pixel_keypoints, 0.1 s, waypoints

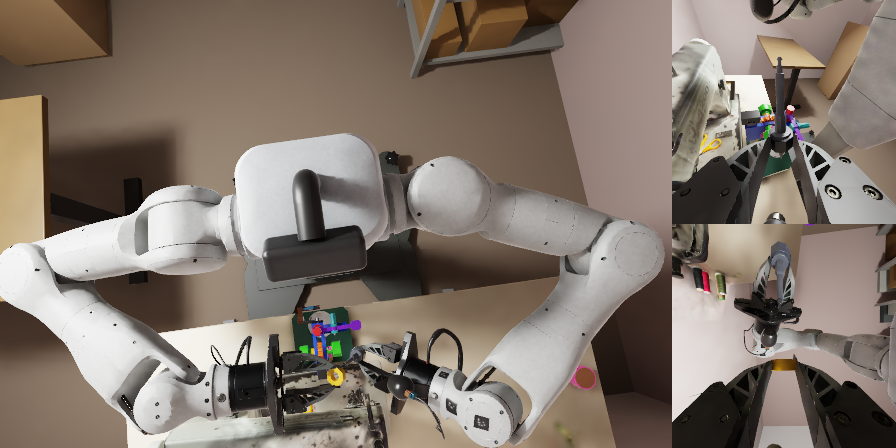R -1 246 626, 99 -7 14, -8 -99 9, 28. L 48 261 766, -78 -14 61, 17 -98 -1, 28. Camera 1047, 0 -16 -99

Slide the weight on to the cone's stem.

R431731561502726561501709556 L578730502525688501523702501
